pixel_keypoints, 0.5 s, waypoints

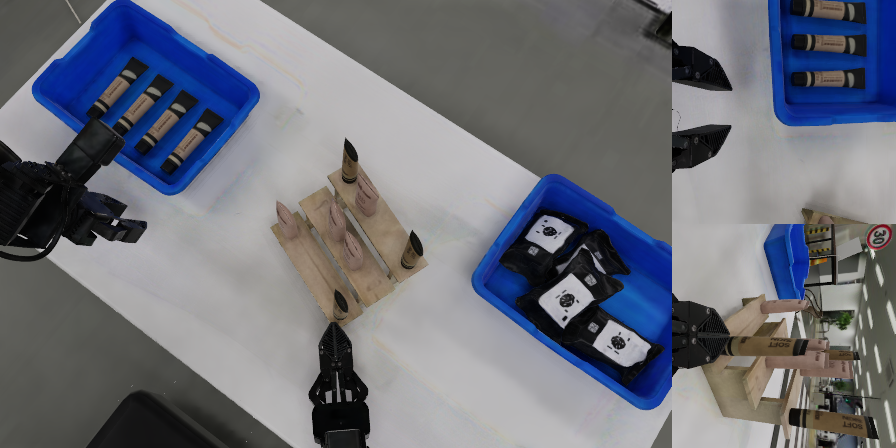R -3 163 965, -7 -88 47, 100 -7 3, 0. L -317 -7 982, 22 7 97, 77 60 -21, 38. Camera 1027, 0 -30 -96

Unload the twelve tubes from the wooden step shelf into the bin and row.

R504786505491666507505665508 L317608476396592451370546457
